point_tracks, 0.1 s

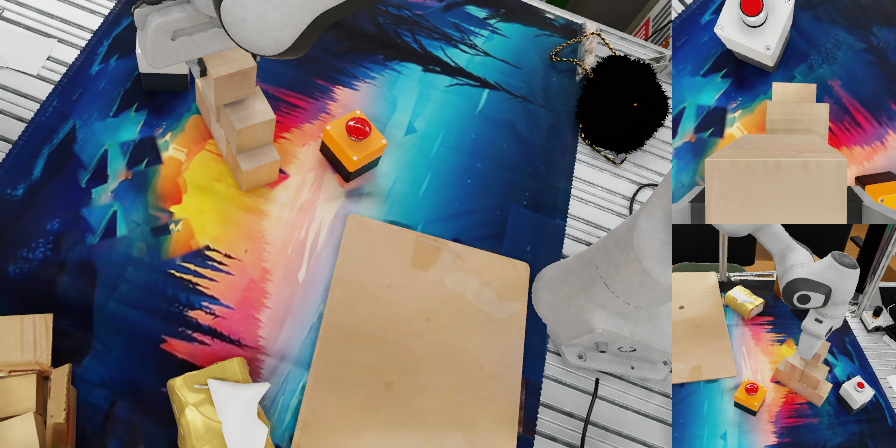R -139 -206 721, -17 44 88, 86 -37 35, 58. Camera 737, 17 -46 -87
0: (225.7, -17.3, 0.616)
1: (196.4, 68.8, 0.707)
2: (254.1, 52.1, 0.735)

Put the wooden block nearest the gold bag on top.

0: (238.1, -21.6, 0.618)
1: (222.5, 62.3, 0.715)
2: (250.2, 55.4, 0.728)
